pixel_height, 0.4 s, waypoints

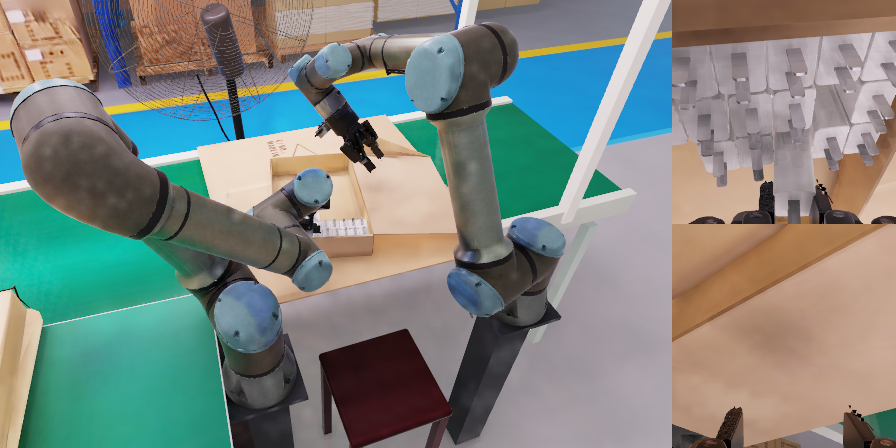R 110 742 1069, 64 71 -30, 43 0 91, 60. L -88 785 932, -16 72 68, -99 -15 -8, 22. Camera 906, 0 67 74, 100 -1 0

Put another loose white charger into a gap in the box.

R376161164500500500501 L297209109496499483482
